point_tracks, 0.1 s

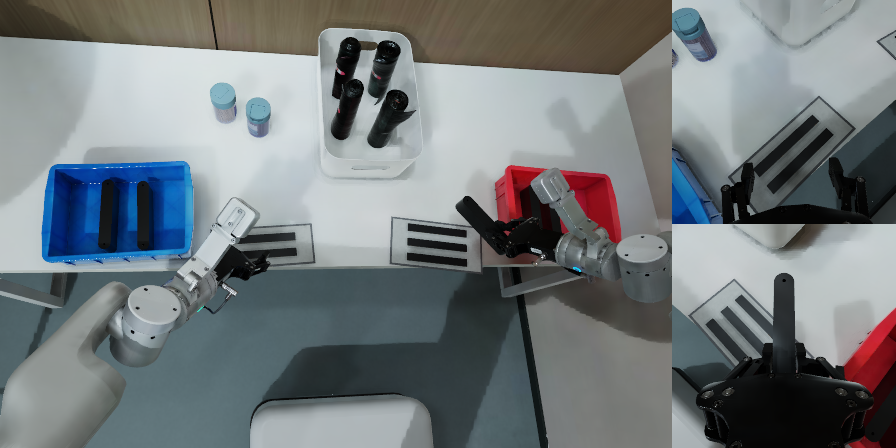R 307 13 845, -51 -21 83, 74 -60 31, 20. L -156 36 758, 27 -34 90, 83 56 -4, 71. Camera 875, 15 -29 -94
0: (556.7, 246.6, 0.745)
1: (491.4, 237.2, 0.839)
2: (504.9, 224.3, 0.851)
10: (206.5, 276.7, 0.649)
11: (266.1, 260.1, 0.756)
12: (222.2, 230.2, 0.759)

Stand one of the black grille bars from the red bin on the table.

0: (530.3, 241.5, 0.746)
1: (466.9, 236.8, 0.837)
2: (474.6, 225.6, 0.847)
10: (206.5, 276.7, 0.650)
11: (266.2, 260.1, 0.756)
12: (222.2, 230.2, 0.759)
